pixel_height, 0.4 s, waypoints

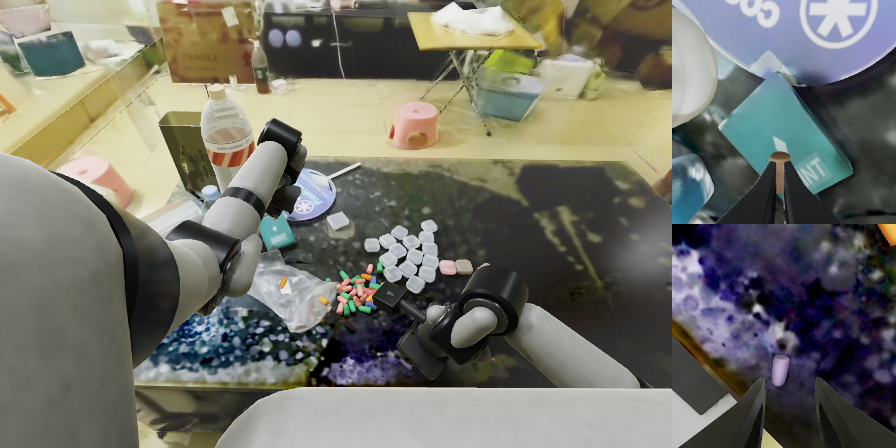R 134 565 241, -19 97 18, 65 -1 76, 31. L -139 543 558, -11 96 25, 95 17 -26, 4. Base. Camera 611, 0 72 70, 100 0 0

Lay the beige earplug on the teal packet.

R409355041500500500501 L275215063500500500499 B500500500
